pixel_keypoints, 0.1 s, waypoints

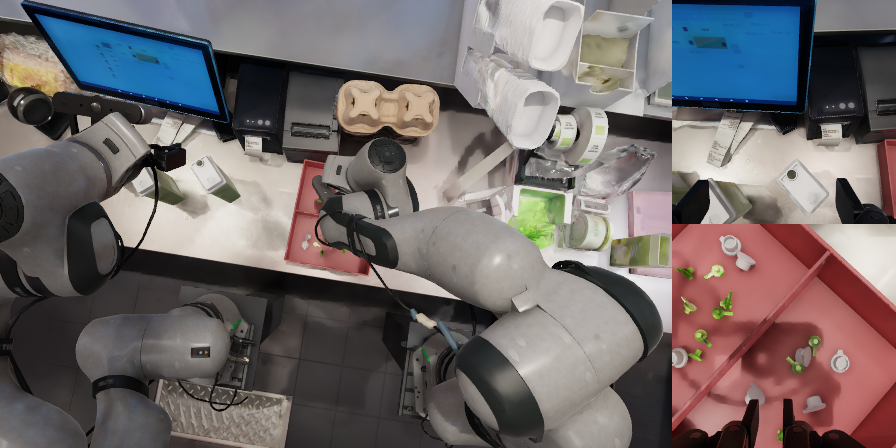R 24 -62 1052, -19 16 97, -51 -86 4, 21. L -322 -141 728, 5 -36 93, 99 16 1, 89. Camera 1104, 0 -11 -99

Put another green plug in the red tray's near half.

R524446497510476495506449496 L283403500351389500288374500
